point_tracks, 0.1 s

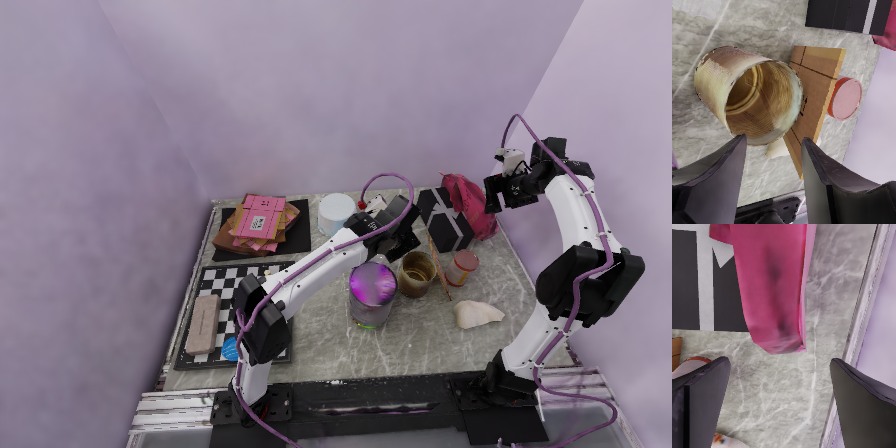R 485 -55 809, -5 6 100, 96 -26 7, 71. L 186 64 725, 39 3 92, 76 -58 -30, 40. Camera 826, -3 -63 -78
0: (529.8, 199.6, 0.689)
1: (484.7, 209.4, 0.806)
2: (513.0, 201.6, 0.812)
10: (397.4, 250.4, 0.615)
11: (415.2, 241.8, 0.716)
12: (396.5, 254.0, 0.734)

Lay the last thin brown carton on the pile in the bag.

0: (529.7, 199.5, 0.689)
1: (484.8, 209.2, 0.806)
2: (512.9, 201.5, 0.812)
10: (410.5, 258.9, 0.605)
11: (426.7, 251.5, 0.707)
12: (405.7, 261.2, 0.725)
